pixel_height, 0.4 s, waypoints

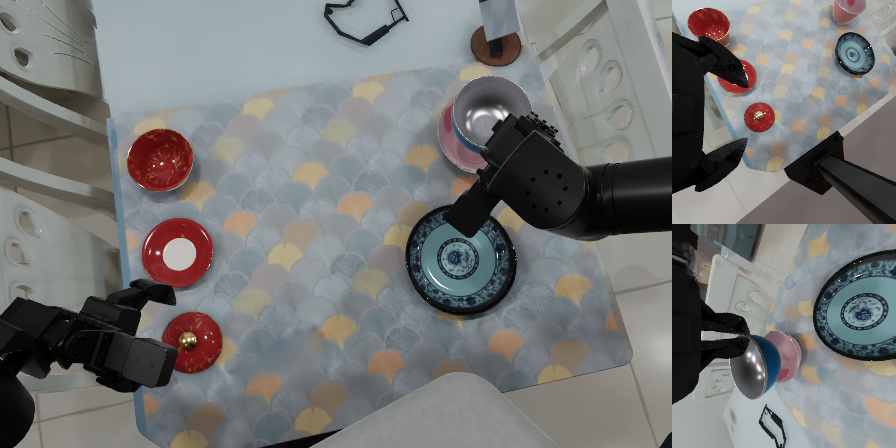R 289 937 381, 29 84 45, -78 -7 62, 4. L -244 960 78, 30 95 5, -31 15 -94, 92. Camera 1091, 0 97 25, 100 0 0

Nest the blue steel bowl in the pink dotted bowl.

R523138142500500500496
